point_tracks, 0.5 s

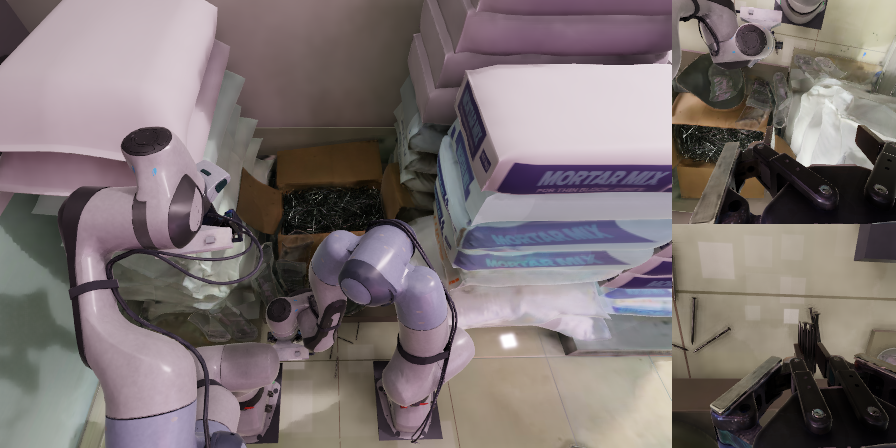R -171 423 1264, -4 54 84, -100 5 -8, 21. L -281 41 802, -3 47 88, -98 15 -12, 88. Camera 1379, 2 -54 -84
0: (285.9, 331.6, 1.163)
1: (294.3, 340.4, 1.266)
2: (283.0, 341.3, 1.263)
10: (197.0, 216.2, 0.696)
11: (189.5, 245.8, 0.795)
12: (237.5, 238.3, 0.808)

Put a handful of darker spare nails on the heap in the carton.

0: (288.6, 330.3, 1.154)
1: (294.5, 338.8, 1.257)
2: (288.9, 339.3, 1.255)
10: (197.0, 216.2, 0.696)
11: (189.5, 245.8, 0.795)
12: (237.6, 238.3, 0.808)
